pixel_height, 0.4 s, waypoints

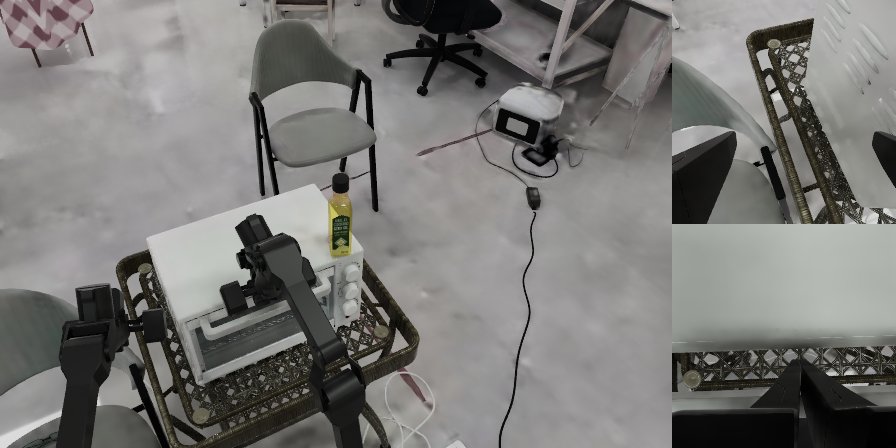R -147 929 748, -18 91 36, 90 0 44, 0. L -432 946 695, -12 66 74, 99 0 16, 86. Camera 1215, 0 69 72, 100 0 0

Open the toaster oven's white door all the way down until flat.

R269306270497500499500 L126323268500500500501
